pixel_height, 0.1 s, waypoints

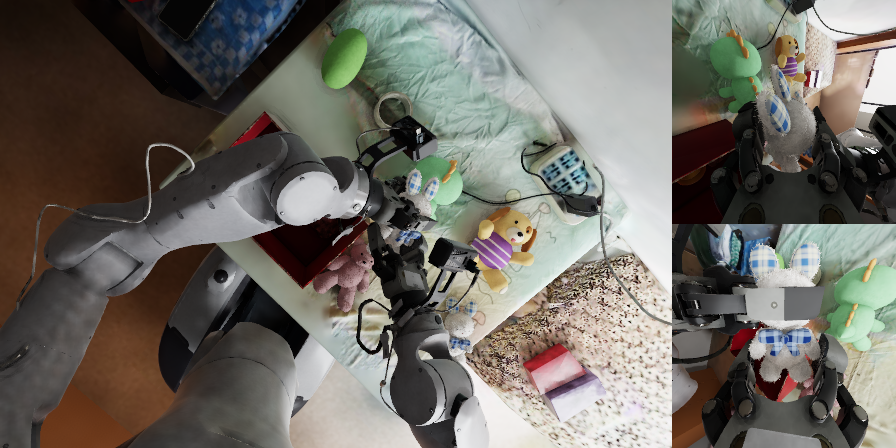R 95 598 -121, -16 61 77, 77 57 -29, 81. L 135 588 -86, 75 61 -25, 44 -75 -50, 56. Camera 810, 1 98 -18, 100 -1 0

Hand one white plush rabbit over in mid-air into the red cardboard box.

R391232213499499500524 L417211222499500499460
